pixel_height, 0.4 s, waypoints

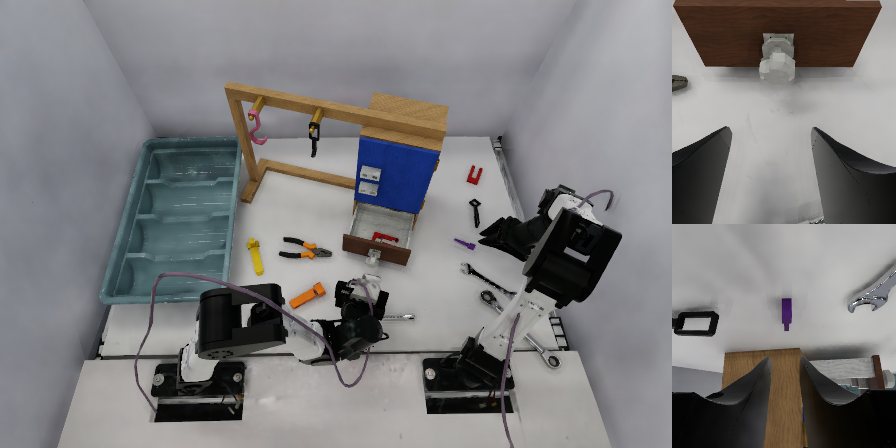R 407 878 505, -34 92 18, -47 0 -88, 24. L 79 881 368, 25 18 95, 97 0 -26, 66. Camera 942, 1 85 53, 100 -1 0

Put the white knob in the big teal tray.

R485239065500500500501 L367281068506504496501
